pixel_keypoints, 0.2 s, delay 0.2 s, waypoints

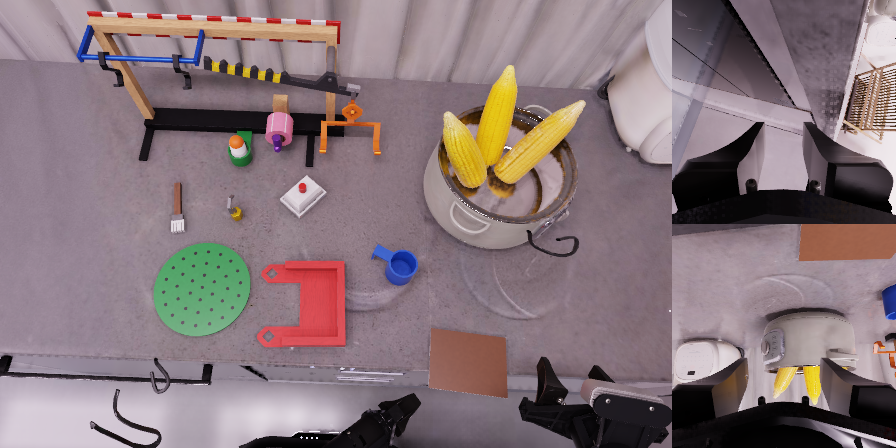R 314 200 576, 11 -50 86, -99 -15 4, 64. L 125 313 742, 78 -31 54, 26 -64 -73, 28. Camera 772, 2 -40 -91

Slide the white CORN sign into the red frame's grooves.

R772850498767731499701714499 L523832465586761452575776462
